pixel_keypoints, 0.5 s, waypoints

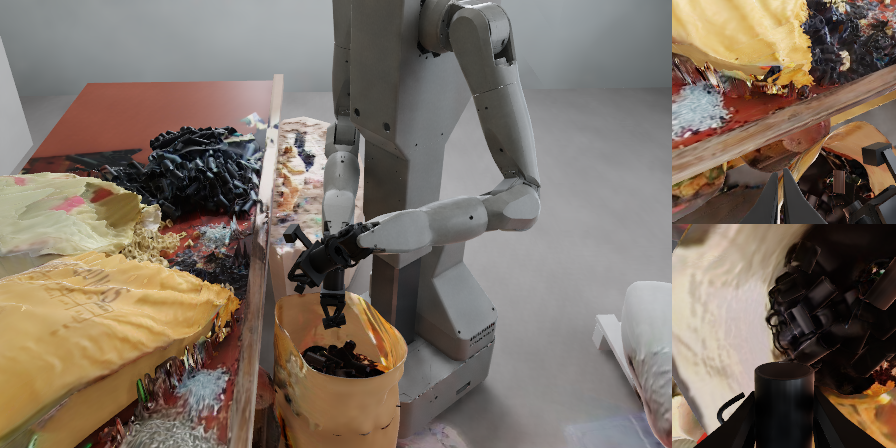R -12 261 1706, -5 99 15, 2 -15 99, 32. L -102 122 1477, -69 40 60, 36 -53 77, 4. Base. Camera 1189, 0 -83 -56

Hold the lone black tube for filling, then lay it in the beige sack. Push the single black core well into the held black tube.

R498622540495685550496681531 L492550500 B500500500
